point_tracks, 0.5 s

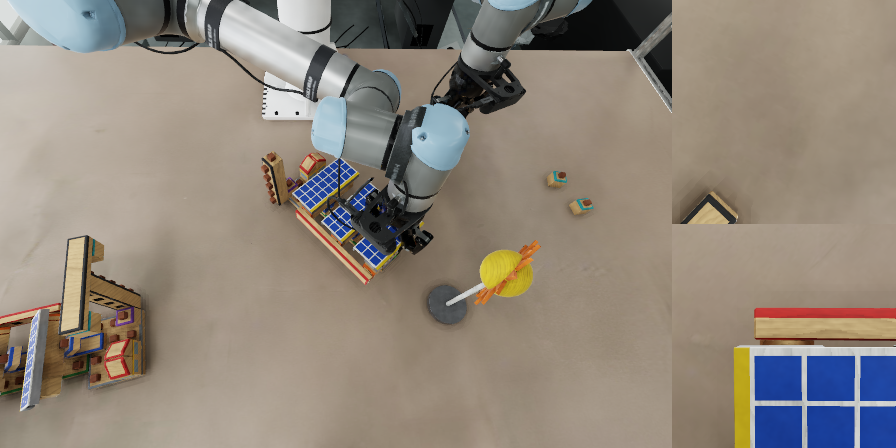R 111 28 650, -5 44 90, -70 -65 28, 67. L 258 -230 729, -5 43 90, -89 38 -24, 77. Camera 697, 5 -43 -90
0: (402.3, 210.1, 0.543)
1: (404.7, 251.4, 0.638)
2: (373.4, 223.8, 0.663)
10: (468.1, 83.1, 0.621)
11: (428.9, 132.6, 0.717)
12: (462.3, 120.0, 0.740)

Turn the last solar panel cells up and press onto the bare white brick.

0: (402.6, 212.2, 0.549)
1: (396.9, 246.0, 0.651)
2: (380.5, 231.1, 0.664)
10: (468.1, 83.3, 0.621)
11: (429.0, 132.8, 0.717)
12: (462.4, 120.1, 0.740)
